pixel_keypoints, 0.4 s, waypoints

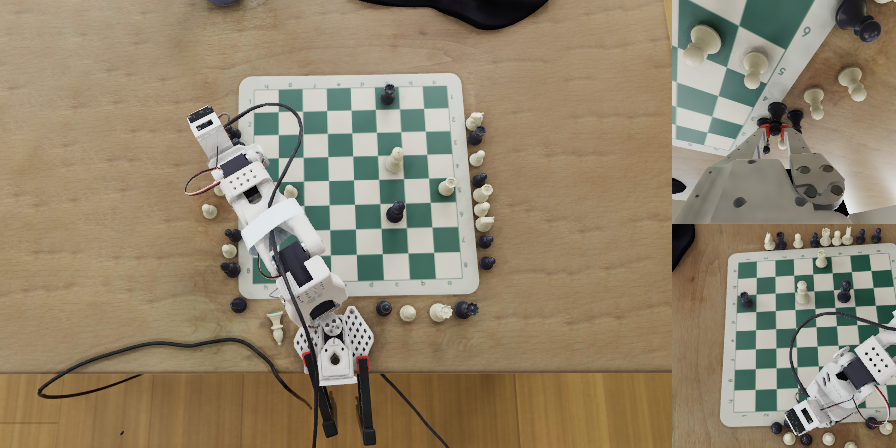R -150 -81 698, -22 -15 97, -87 48 -12, 10. Camera 715, 1 -21 -98

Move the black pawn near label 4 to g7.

R422508441421482450407496450
